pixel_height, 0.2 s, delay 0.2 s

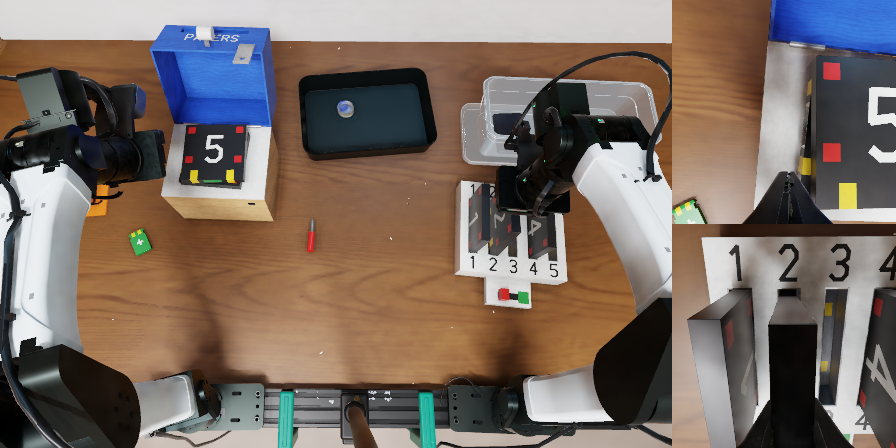R 290 658 255, 1 100 8, 99 0 -10, 14. L -282 594 314, 10 86 50, 99 -14 4, 0. Camera 786, 0 95 32, 100 0 0

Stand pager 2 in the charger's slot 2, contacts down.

R511203126503500500486
